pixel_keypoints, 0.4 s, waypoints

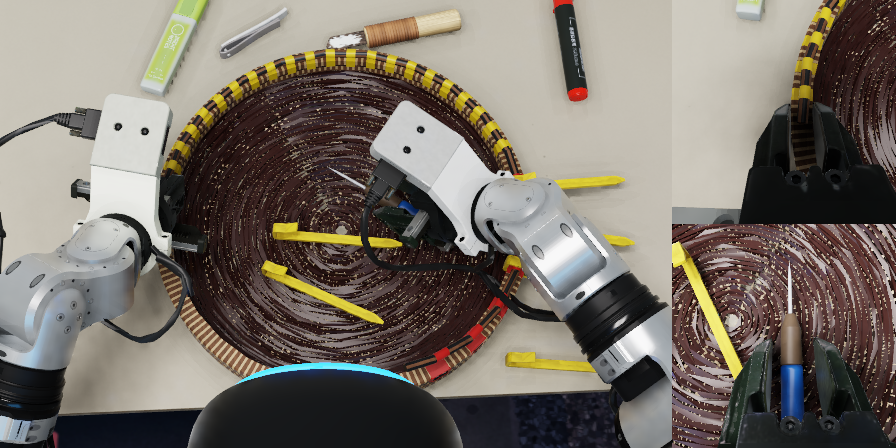R 50 -21 917, -62 -10 78, 53 -79 32, 27. L -145 -36 891, 13 -43 89, 98 16 -7, 14. Camera 864, -1 -36 -93

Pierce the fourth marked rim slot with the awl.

R658478490543494490572424492 L288531499362443499301429500
